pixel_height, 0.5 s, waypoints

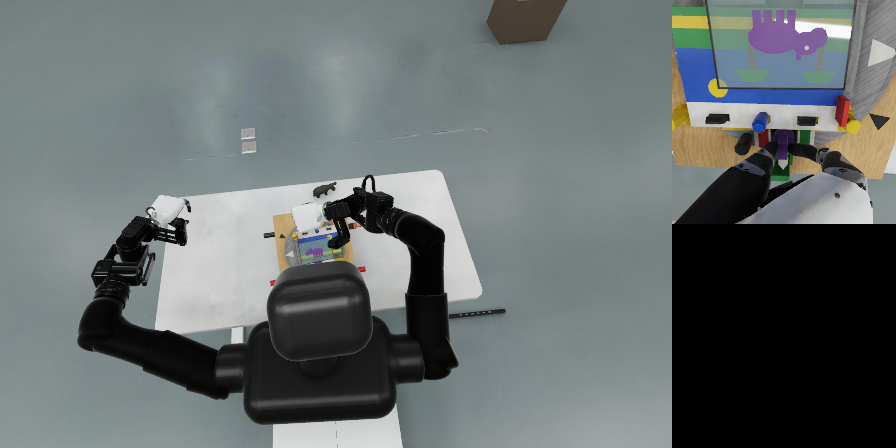R -100 999 555, -2 94 34, -98 5 -20, 7, tips -3 148 194, -4 161 211, -20 118 166, -41 123 160, -62 131 156. L -498 977 581, 22 93 29, 13 -32 94, 26, tips 13 119 201, 14 165 216, 27 115 170, 49 119 164, 70 124 158. Camera 1151, -1 87 49, 100 1 0

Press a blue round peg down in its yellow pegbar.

R310225153500500500520t500496503i501508501m500500500 L189216175501501500504t500500500i500499500r500500500
